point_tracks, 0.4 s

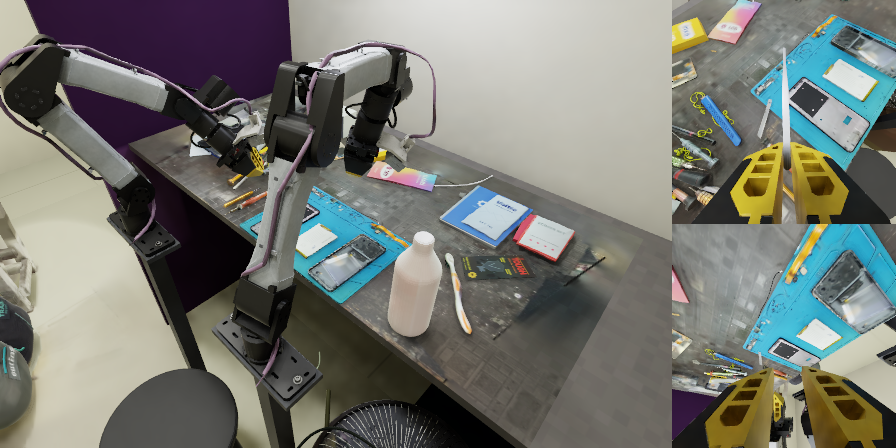R 40 -121 867, -24 67 70, -16 68 -71, 27. L -188 -131 968, 68 58 46, -4 65 -76, 6. Camera 621, 1 -77 -64
0: (370.9, 121.2, 0.783)
1: (355.6, 162.1, 0.884)
2: (352.8, 174.8, 0.850)
10: (218.4, 136.4, 0.913)
11: (257.4, 172.9, 0.958)
12: (259.5, 167.0, 0.978)

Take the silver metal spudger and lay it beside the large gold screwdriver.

0: (372.4, 120.2, 0.785)
1: (357.5, 160.9, 0.887)
2: (354.8, 173.8, 0.853)
10: (193.9, 135.9, 0.940)
11: (232.0, 172.3, 0.985)
12: (234.3, 167.8, 1.002)
